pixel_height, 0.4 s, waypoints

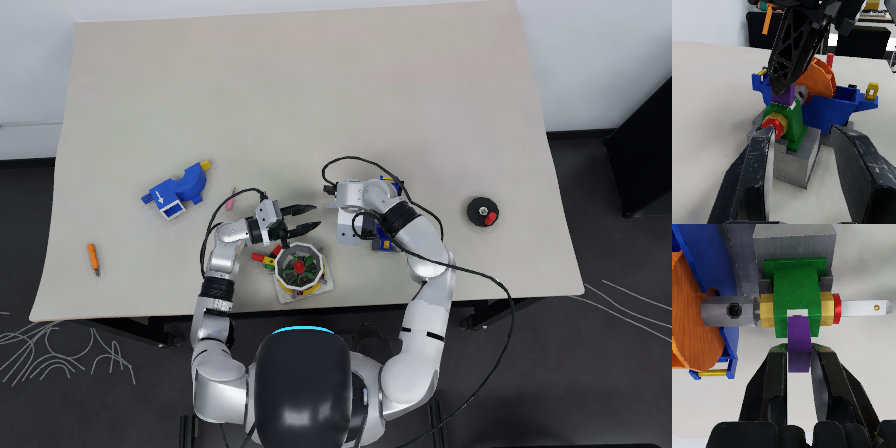R 28 941 392, 3 94 35, -100 0 10, 12. L -52 937 353, 95 9 30, 30 -2 -95, 31. Camera 1051, -1 94 34, 100 1 0

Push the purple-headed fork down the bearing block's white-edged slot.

R353200108500500500515 L313216115500500500501
